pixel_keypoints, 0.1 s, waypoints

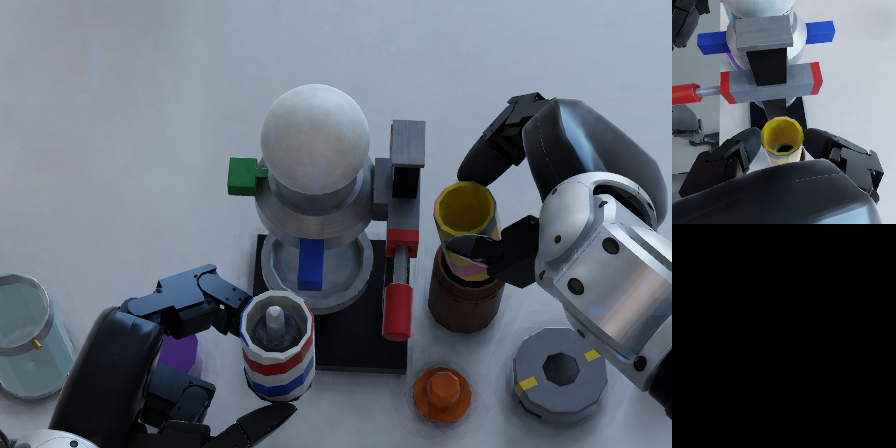R 82 -8 819, -62 27 74, 17 -87 46, 36, tips -15 53 128, -16 98 125, -50 35 57. L -34 82 751, 98 0 18, -9 -88 47, 34, tips 7 59 126, 9 102 133, 44 38 56. Camera 863, 0 -46 -89

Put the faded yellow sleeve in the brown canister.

R787380505633494516637451496i500500500 L219726499439695489442746510t500500500i500500500
